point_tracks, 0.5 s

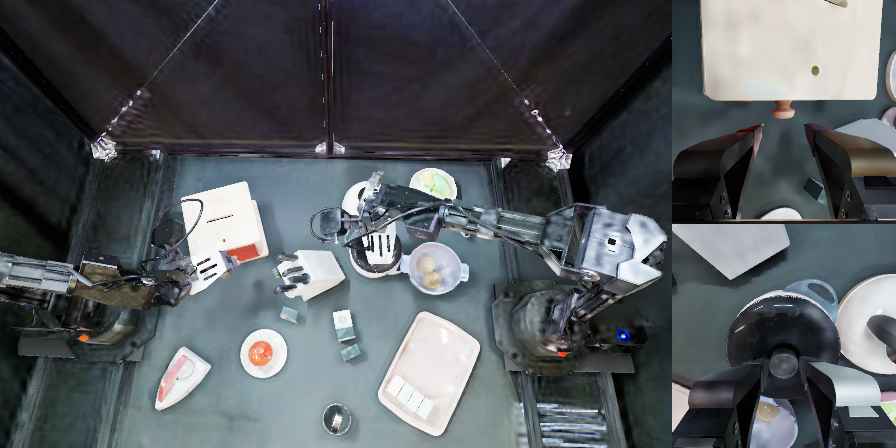R 84 43 875, 0 37 93, 0 -93 37, 26. L -236 92 862, 32 -10 94, 84 -42 -33, 36. Camera 922, 0 -38 -93
0: (381.0, 223.3, 0.764)
1: (375.6, 253.9, 0.867)
2: (374.8, 233.8, 0.884)
10: (187.2, 280.7, 0.749)
11: (234.8, 262.4, 0.853)
12: (214.9, 272.5, 0.872)

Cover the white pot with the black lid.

0: (382.1, 222.3, 0.766)
1: (375.9, 250.2, 0.871)
2: (375.3, 236.2, 0.883)
10: (187.3, 280.7, 0.749)
11: (235.1, 262.3, 0.853)
12: (214.8, 272.6, 0.872)
